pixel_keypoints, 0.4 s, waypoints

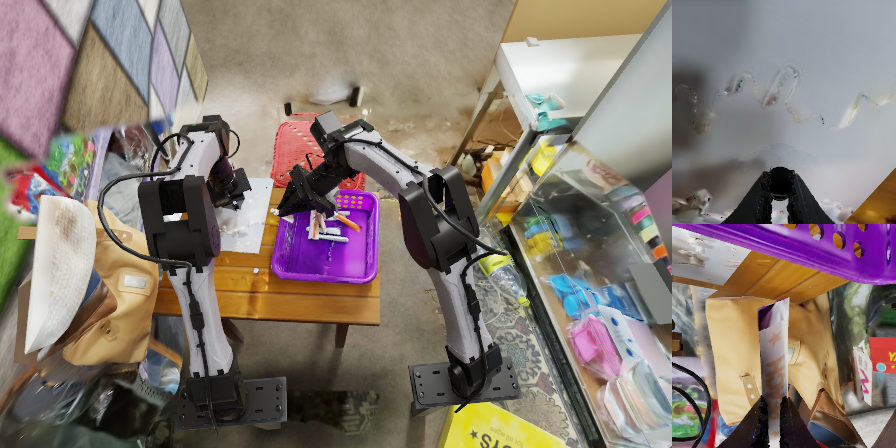R -113 -27 841, -78 57 26, 42 78 -47, 8. L -247 -45 986, 5 49 87, 91 -37 16, 10. Camera 855, -1 -50 -87

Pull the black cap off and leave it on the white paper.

R490430502446476500448488503 L390439517406478514397483515
